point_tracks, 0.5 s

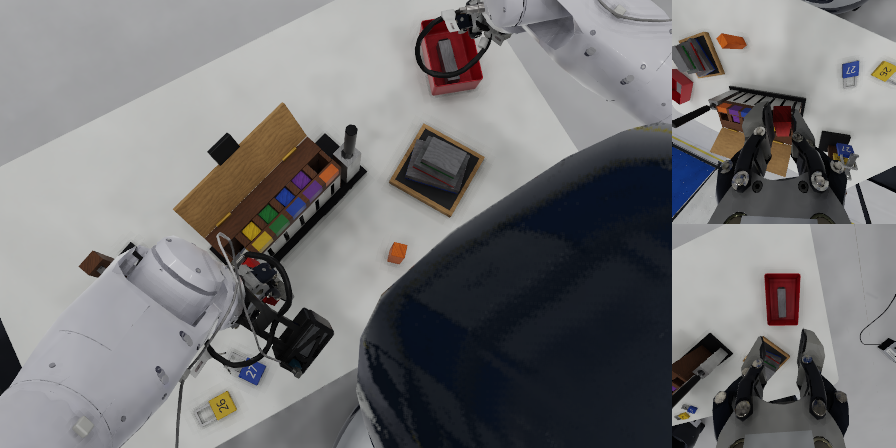R 205 -290 887, -6 -16 99, 99 -16 4, 42. L -86 95 809, 33 11 94, -60 79 11, 23. Camera 1023, 0 -19 -98
0: (505.1, 8.1, 0.769)
1: (456.4, 27.0, 0.886)
2: (498.3, 20.7, 0.888)
10: (225.4, 295.3, 0.696)
11: (261.0, 308.2, 0.811)
12: (280.1, 283.2, 0.806)

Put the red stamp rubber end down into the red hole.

0: (505.2, 8.3, 0.769)
1: (456.5, 27.1, 0.886)
2: (498.3, 20.7, 0.889)
10: (197.7, 291.2, 0.692)
11: (258.5, 295.1, 0.797)
12: (262.6, 280.5, 0.795)
